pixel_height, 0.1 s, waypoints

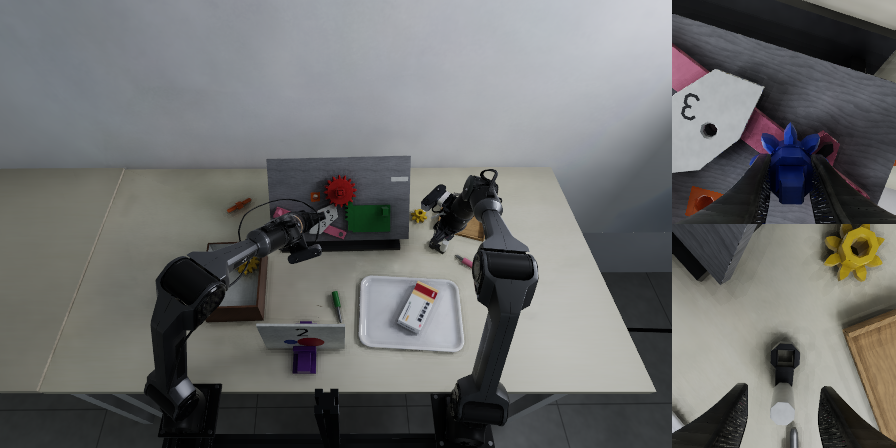R 279 947 611, -15 98 14, 68 0 73, 43. L -114 914 624, 3 78 63, -96 20 -20, 25. Camera 1030, -1 83 56, 100 1 0

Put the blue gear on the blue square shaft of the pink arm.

R443232083500500500501 L298222115499501500475
